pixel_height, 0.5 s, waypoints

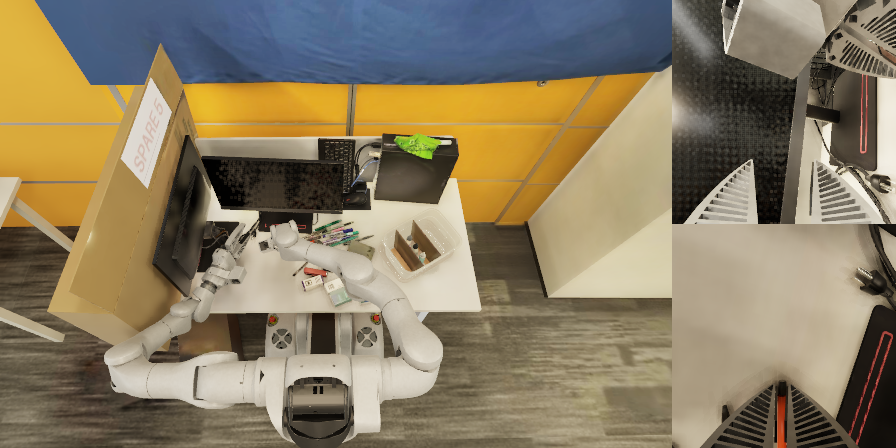R -188 1460 709, -9 95 30, -28 -31 91, 8. L -332 1325 714, 37 7 93, 14 98 -13, 53. Camera 1473, 1 87 49, 100 -1 0

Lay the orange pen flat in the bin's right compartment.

R282249020500501500496 L245231148500500500501
